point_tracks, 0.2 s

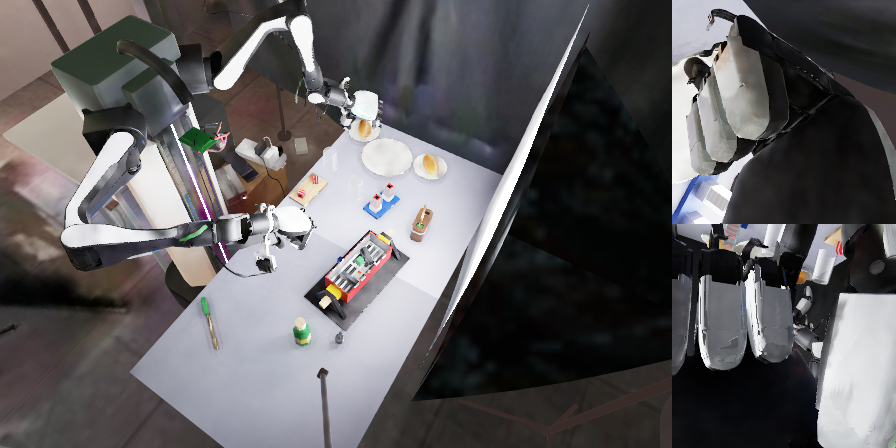R -134 47 1188, -21 21 95, -88 38 -28, 20, tips 33 93 71, 35 46 76, 22 74 4, 40 70 -7, 51 71 -24. L 91 -357 1543, 2 73 69, 100 1 -3, 72, tips 31 -116 86, 33 -18 89, 20 -70 21, 33 -71 6, 48 -69 -7. Camera 1161, 0 -56 -83
0: (292.7, 232.7, 1.073)
1: (294.4, 238.3, 1.193)
2: (281.3, 243.8, 1.182)
3: (0.033, 0.093, 0.071)
4: (0.035, 0.046, 0.076)
5: (0.022, 0.074, 0.004)
6: (0.040, 0.070, -0.007)
7: (0.051, 0.071, -0.024)
10: (362.2, 94.2, 1.461)
11: (374.1, 125.3, 1.542)
12: (348.6, 125.3, 1.545)
13: (0.031, -0.116, 0.086)
14: (0.033, -0.018, 0.089)
15: (0.020, -0.070, 0.021)
16: (0.033, -0.071, 0.006)
17: (0.048, -0.069, -0.007)

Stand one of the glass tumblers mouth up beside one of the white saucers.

0: (292.6, 232.7, 1.073)
1: (295.4, 237.8, 1.194)
2: (280.2, 244.3, 1.181)
3: (0.033, 0.092, 0.071)
4: (0.035, 0.047, 0.075)
10: (355.3, 96.4, 1.465)
11: (368.0, 128.5, 1.541)
12: (340.8, 128.2, 1.542)
14: (0.033, -0.019, 0.089)
